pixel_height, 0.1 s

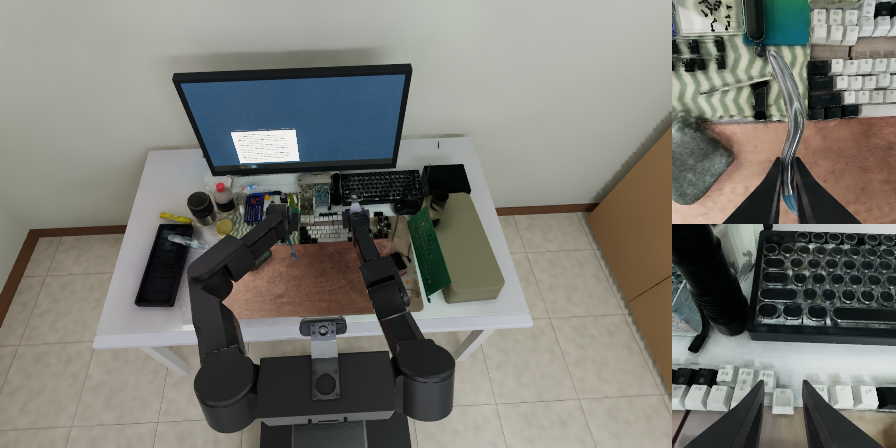R 53 1264 883, -8 62 78, 99 -1 10, 28. L -189 1193 752, 4 98 19, 100 -4 0, 10. Camera 1294, -1 84 55, 100 1 0

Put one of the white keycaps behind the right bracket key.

R352212031500499501501 L288232101500500500490
